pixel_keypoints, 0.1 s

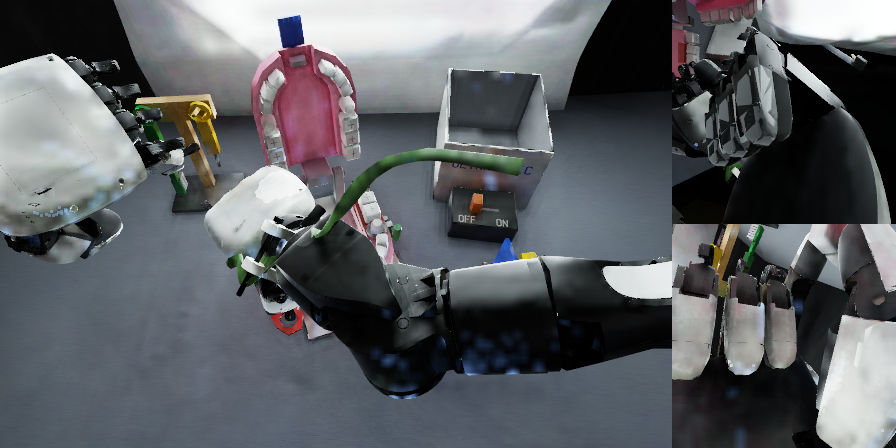R -75 61 457, -44 62 65, 48 77 -41, 10, tips 39 90 67, 40 55 73, 25 72 4, 39 72 -9, 54 69 -26. L -173 -30 365, 33 37 87, 76 -65 -1, 54, tips 28 -109 71, 31 -32 74, 17 -69 6, 32 -69 -7, 46 -70 -20. Camera 485, -5 -59 -81

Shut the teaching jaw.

R485446448430532464437555479 L193262494354355506298439503t500500500i500500500
